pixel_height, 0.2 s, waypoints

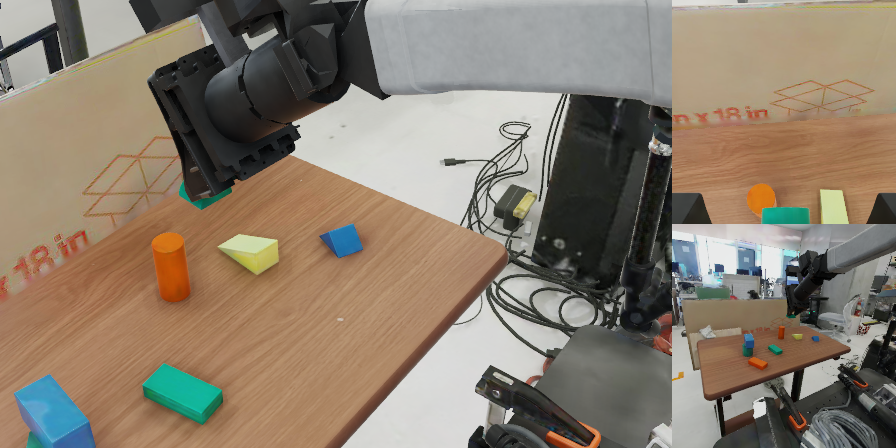R -105 396 581, -59 61 52, 66 0 75, 30. Camera 526, 0 60 80, 100 0 0

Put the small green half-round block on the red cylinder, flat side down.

R205205115495500495470
